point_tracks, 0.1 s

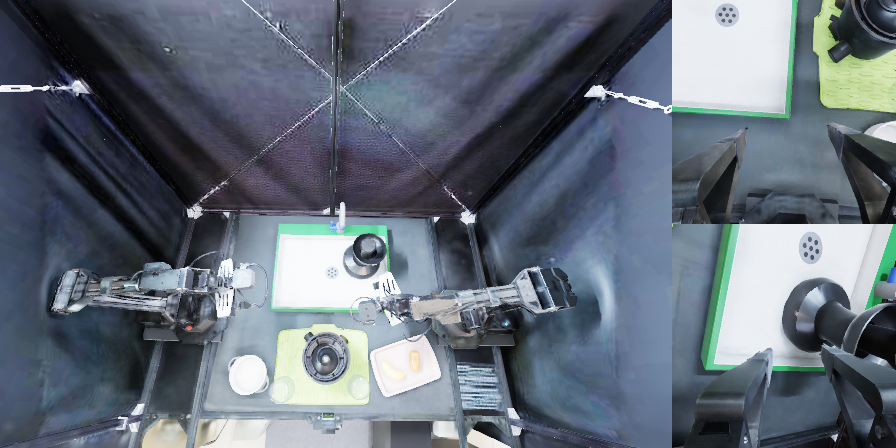R 128 218 948, -35 2 94, -24 -97 -7, 36. L -246 202 869, 52 31 80, 12 90 -43, 62. Camera 1141, 3 -44 -90
0: (396.1, 299.9, 0.836)
1: (377.9, 300.2, 0.950)
2: (373.7, 283.4, 0.946)
10: (218.3, 286.7, 0.773)
11: (252.3, 306.8, 0.851)
12: (252.4, 279.0, 0.886)

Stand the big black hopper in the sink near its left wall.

0: (397.4, 278.5, 0.849)
1: (383.0, 281.5, 0.965)
2: (377.7, 268.0, 0.964)
10: (215.2, 282.4, 0.776)
11: (249.7, 302.2, 0.855)
12: (248.9, 274.9, 0.891)
